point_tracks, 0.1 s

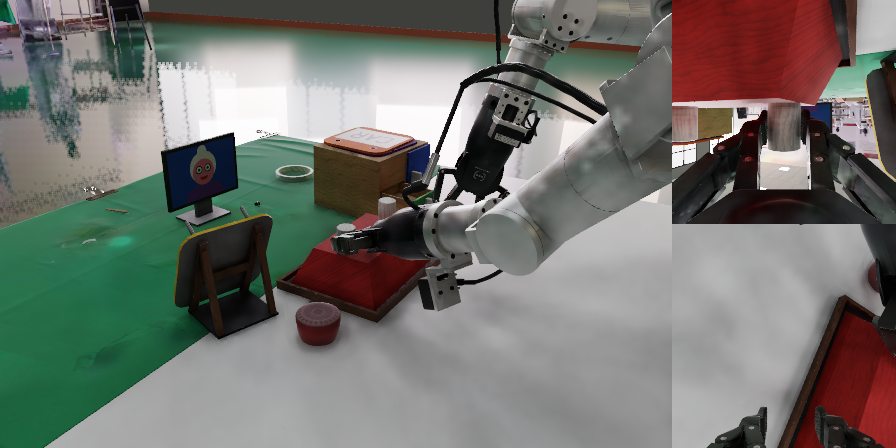R 186 23 993, -33 90 29, -94 -34 0, 44. L 17 25 960, -51 7 86, -83 23 -51, 31. Camera 501, 0 -91 -40
0: (478.9, 170.3, 0.958)
1: (468.1, 244.7, 0.993)
2: (431.5, 231.4, 0.993)
10: (391.7, 235.4, 0.857)
11: (333.7, 243.4, 0.947)
12: (359.8, 235.7, 0.973)

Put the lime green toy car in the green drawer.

0: (470.8, 179.7, 0.950)
1: (460.8, 257.0, 0.969)
2: (423.2, 241.9, 0.979)
10: (391.7, 235.5, 0.858)
11: (341.6, 241.0, 0.955)
12: (351.9, 237.9, 0.965)
